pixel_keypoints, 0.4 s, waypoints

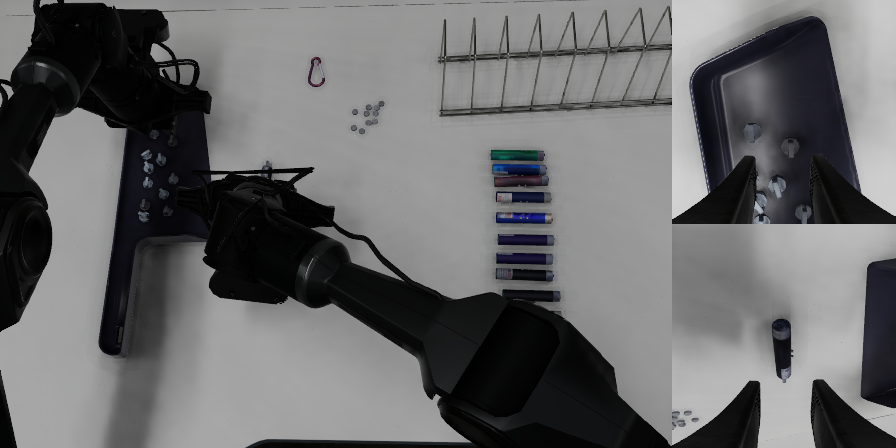R -86 -29 904, -3 -17 99, -99 -13 -5, 27. L -215 -122 964, 10 25 96, 99 5 -11, 29. Camera 863, -8 -41 -91

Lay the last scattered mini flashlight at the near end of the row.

R420491564448467555409462556 L288287500344350500301348500
